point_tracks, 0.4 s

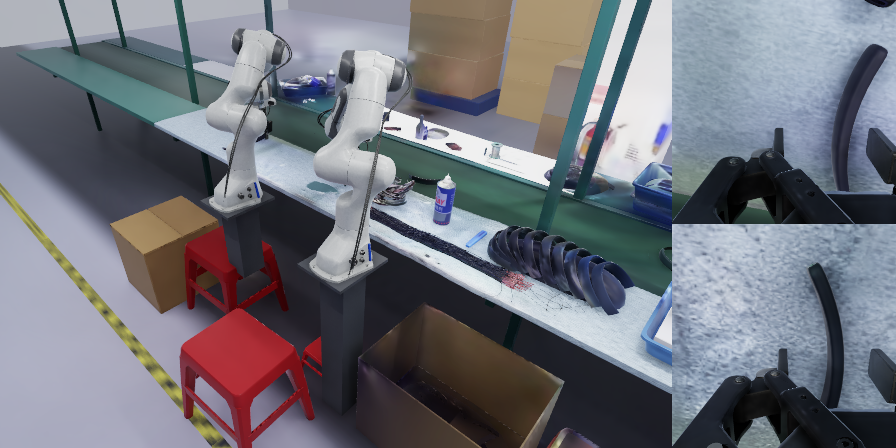R 65 -211 2013, 0 85 52, -83 -29 48, 62. L -396 -466 2393, 1 84 54, -86 -27 44, 62. Camera 1675, 0 -84 -54
0: (350.8, 152.1, 1.951)
1: (358.1, 179.3, 1.994)
2: (342.8, 174.9, 2.033)
10: (259.7, 115.0, 2.329)
11: (255.9, 135.4, 2.411)
12: (268.0, 138.3, 2.375)

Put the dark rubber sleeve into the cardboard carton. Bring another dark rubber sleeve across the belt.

0: (350.5, 152.1, 1.952)
1: (353.5, 177.9, 2.008)
2: (346.4, 175.8, 2.026)
10: (259.6, 115.8, 2.342)
11: (258.9, 136.8, 2.415)
12: (264.5, 138.2, 2.398)
